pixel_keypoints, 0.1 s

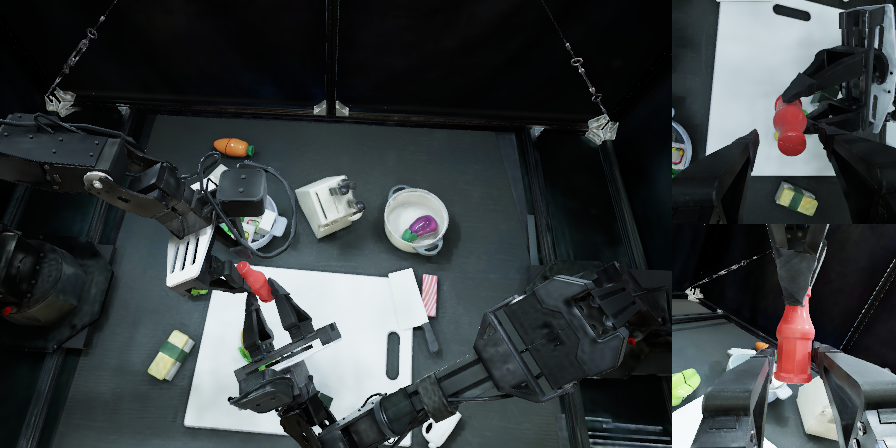R -102 93 619, -43 -88 19, 85 -47 -25, 29. L -122 61 593, 50 54 68, 6 76 -65, 46. Camera 787, 2 -44 -90

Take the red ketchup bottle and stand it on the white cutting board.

R463722500421604494434595506 L342495500407598503410541497
